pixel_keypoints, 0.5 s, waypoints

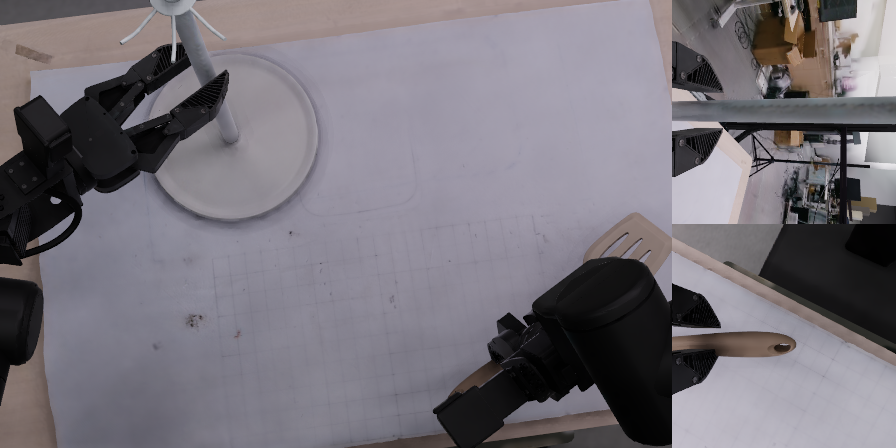R 189 151 1009, -3 23 97, -58 -79 17, 20. L -127 -152 901, 73 -61 30, 66 74 -12, 35. Camera 1092, 0 -20 -98

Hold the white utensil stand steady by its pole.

R709495407631557402625529398 L275372500380277502367255498
